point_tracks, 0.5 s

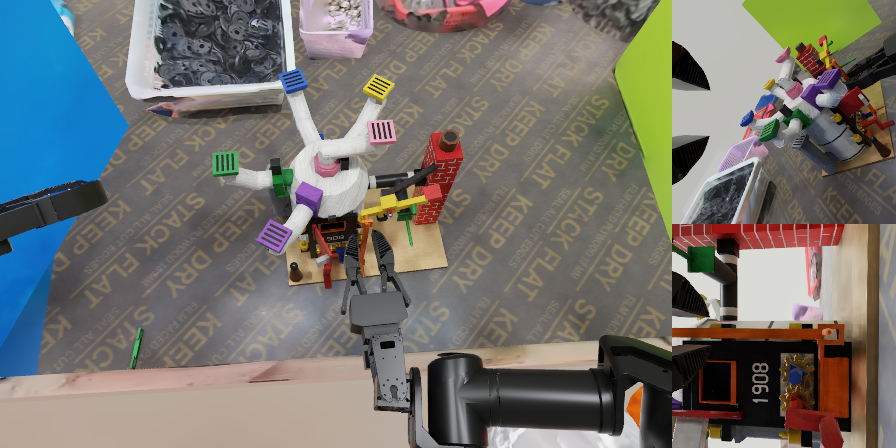R 46 25 795, -11 -90 42, -99 11 -4, 23. L -278 -35 568, 66 -36 66, -72 -5 69, 38. Camera 873, 0 -42 -91
0: (376.7, 314.1, 0.745)
1: (378.9, 238.2, 0.796)
2: (351.9, 241.1, 0.794)
10: (-33.7, 232.3, 0.489)
11: (78.8, 192.3, 0.588)
12: (98.5, 192.5, 0.547)

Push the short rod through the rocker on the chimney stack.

0: (378.6, 329.3, 0.735)
1: (380.8, 251.4, 0.786)
2: (353.0, 254.5, 0.784)
10: (-33.7, 232.3, 0.489)
11: (78.8, 192.2, 0.588)
12: (98.6, 192.5, 0.547)
